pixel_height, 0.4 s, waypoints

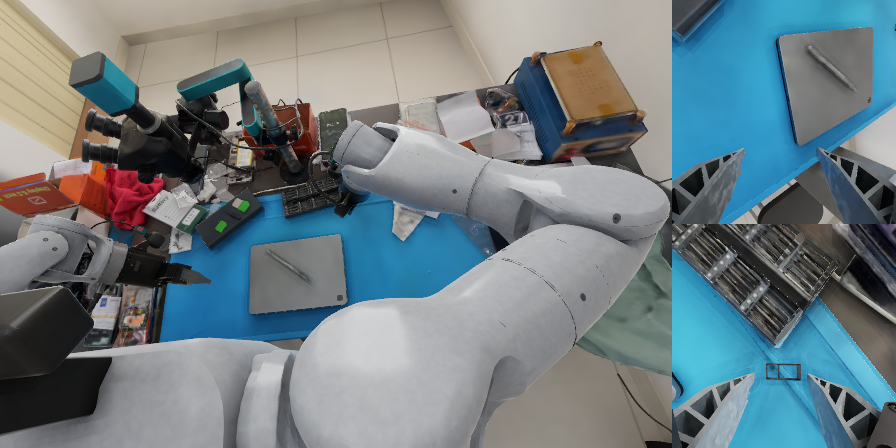R -76 686 334, -20 97 13, 56 1 83, 41. L -406 613 129, 53 85 -7, 84 -53 -12, 59. Camera 709, -16 91 37, 99 17 0

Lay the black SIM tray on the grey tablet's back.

R353204010500500500502 L199284097500500500501
